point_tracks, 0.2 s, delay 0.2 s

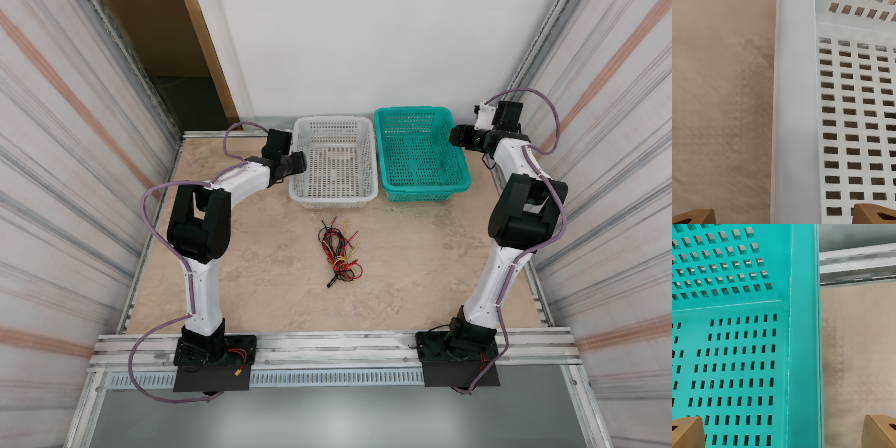R 391 -271 959, -18 -35 92, 97 7 22, 50. L -137 -197 989, 14 -28 95, 97 -13 -18, 43. Camera 851, -1 -49 -87
0: (486.3, 140.8, 0.849)
1: (452.0, 135.1, 0.951)
2: (471.9, 138.2, 0.967)
10: (281.6, 166.0, 0.874)
11: (302.6, 160.6, 0.983)
12: (283.9, 163.9, 0.994)

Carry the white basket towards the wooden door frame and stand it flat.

0: (500.3, 139.7, 0.781)
1: (460.4, 135.9, 0.885)
2: (482.9, 140.0, 0.902)
10: (281.3, 167.8, 0.881)
11: (301.2, 162.1, 0.989)
12: (286.7, 164.8, 1.000)
